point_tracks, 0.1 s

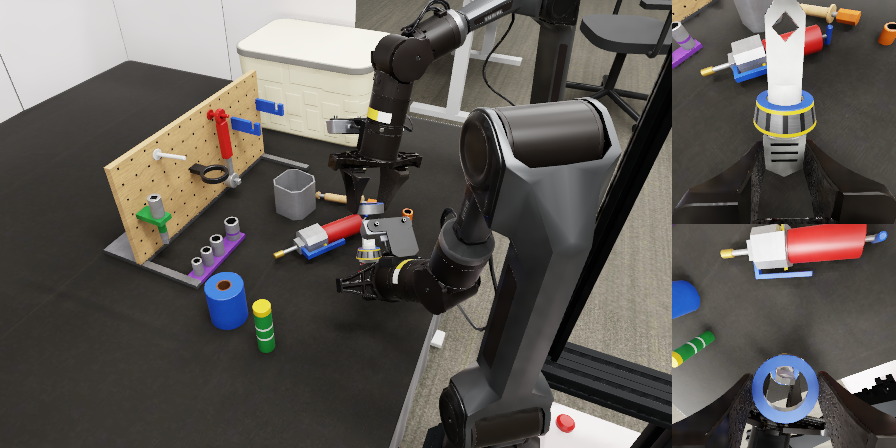R 50 -33 792, -17 90 41, 84 -9 53, 52. L 56 87 803, -34 8 94, 94 -7 35, 30. Camera 639, 1 -77 -64
0: (383.5, 129.4, 0.743)
1: (349.0, 204.5, 0.773)
2: (385.8, 201.6, 0.811)
10: (405.8, 279.7, 0.690)
11: (384.6, 276.4, 0.811)
12: (356.4, 279.7, 0.794)

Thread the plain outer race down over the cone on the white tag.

0: (384.3, 132.7, 0.743)
1: (360.3, 206.7, 0.784)
2: (376.3, 205.4, 0.801)
10: (405.7, 279.7, 0.690)
11: (376.3, 277.4, 0.806)
12: (364.9, 278.7, 0.799)
